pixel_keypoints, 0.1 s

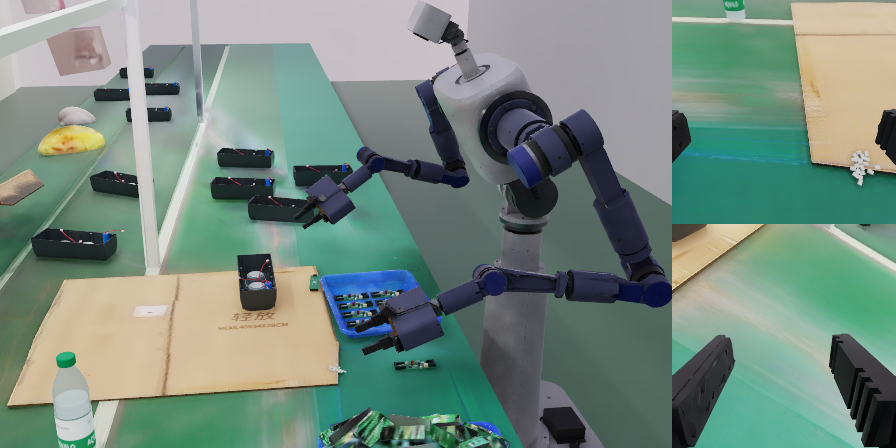R -101 -11 2268, -79 61 -8, -50 -57 66, 43. L 59 232 1527, -92 40 3, -13 -35 93, 82. Camera 870, 0 -94 -34

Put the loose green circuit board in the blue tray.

R494457479475510480463496474 L583635500525652500533689500
